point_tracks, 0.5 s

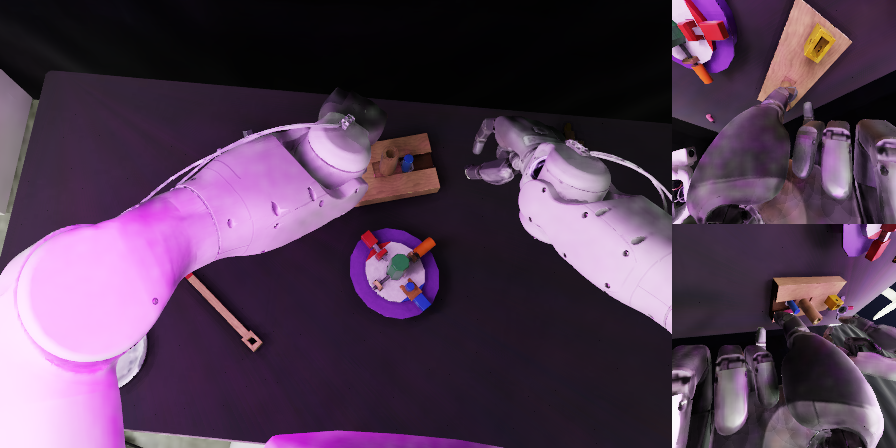R 218 -101 912, -34 19 92, -41 85 -33, 25, tips -46 -78 198, -42 -111 198, -24 -78 97, -4 -79 90, 16 -86 80. L 36 -114 899, -5 23 97, 13 -96 24, 21, tips -43 84 193, -41 113 193, -24 82 99, -5 83 92, 16 87 82. Camera 953, 0 -26 -97
0: (523.5, 133.7, 0.802)
1: (479.3, 148.0, 0.920)
2: (469.9, 171.0, 0.905)
3: (-0.046, -0.078, 0.198)
4: (-0.042, -0.111, 0.198)
5: (-0.024, -0.078, 0.097)
6: (-0.004, -0.079, 0.090)
7: (0.016, -0.086, 0.080)
10: (367.0, 118.8, 0.782)
11: (361.0, 138.0, 0.904)
12: (357.7, 163.0, 0.894)
13: (-0.043, 0.084, 0.193)
14: (-0.041, 0.113, 0.193)
15: (-0.024, 0.082, 0.099)
16: (-0.005, 0.083, 0.092)
17: (0.016, 0.087, 0.082)

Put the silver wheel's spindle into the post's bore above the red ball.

0: (523.8, 133.7, 0.802)
1: (479.7, 147.4, 0.920)
2: (469.8, 171.6, 0.904)
4: (-0.042, -0.110, 0.198)
10: (321.2, 148.6, 0.845)
11: (284.6, 144.8, 0.948)
12: (275.3, 169.0, 0.937)
13: (-0.042, 0.085, 0.193)
